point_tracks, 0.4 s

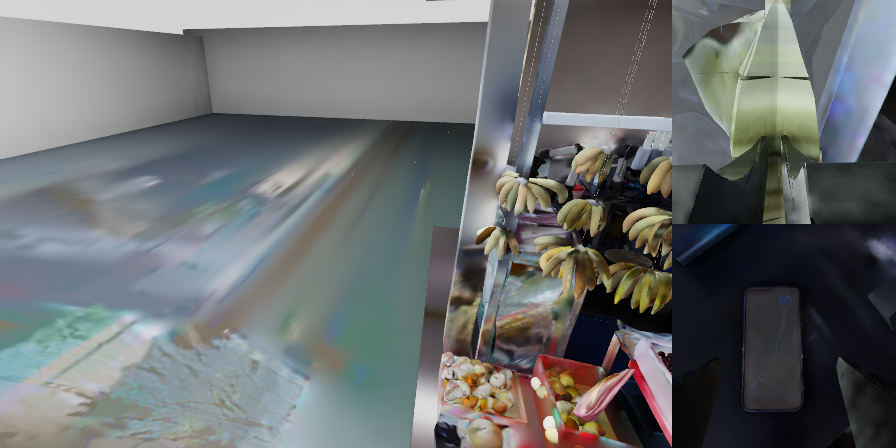R 2570 -367 3122, 72 23 66, 56 37 -74, 86. L 1569 -355 2974, -8 56 83, 100 9 3, 9. Camera 1298, 0 -91 -41
0: (633.4, 176.8, 3.043)
1: (628.8, 179.5, 3.161)
2: (643.3, 183.0, 3.083)
10: (536.1, 170.5, 2.875)
11: (530.0, 180.7, 2.974)
12: (526.5, 180.3, 2.974)

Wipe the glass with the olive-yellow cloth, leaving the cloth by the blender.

0: (633.4, 176.8, 3.043)
1: (628.7, 179.5, 3.162)
2: (643.3, 183.0, 3.082)
10: (538.9, 175.0, 2.817)
11: (532.5, 185.5, 2.914)
12: (530.1, 185.3, 2.914)
